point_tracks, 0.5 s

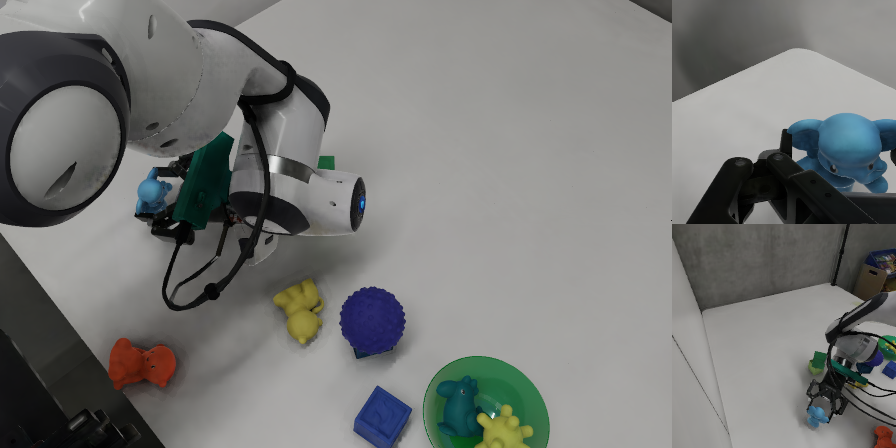R -278 -44 919, -90 -6 44, 23 -91 35, 72. Camera 831, 0 -54 -84
0: (214.8, 197.1, 0.866)
1: (138.9, 222.2, 0.903)
2: (159.5, 167.1, 0.935)

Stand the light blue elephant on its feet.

0: (215.5, 203.6, 0.877)
1: (145.3, 212.0, 0.922)
2: (159.2, 182.7, 0.942)
